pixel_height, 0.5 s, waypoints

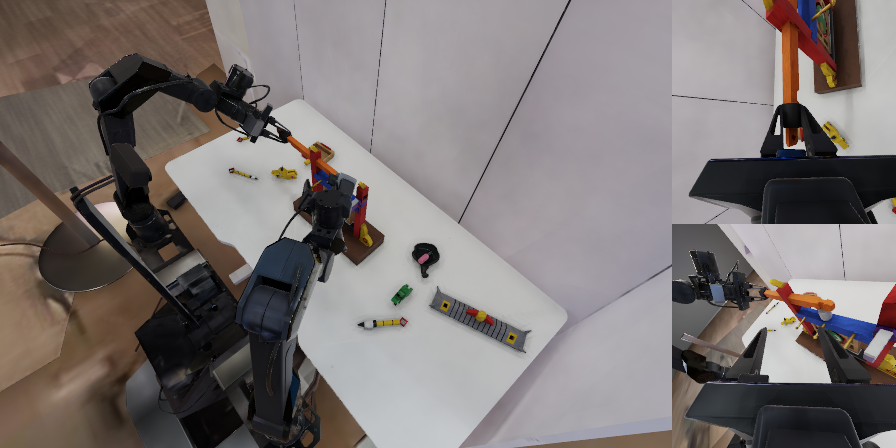R -37 650 551, -12 25 96, 85 52 -3, 70. L -143 678 765, 84 52 -13, -51 71 -48, 25. Camera 900, 0 82 57, 100 0 0

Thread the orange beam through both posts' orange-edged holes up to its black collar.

R320189249500500500499 L288139220500500501496
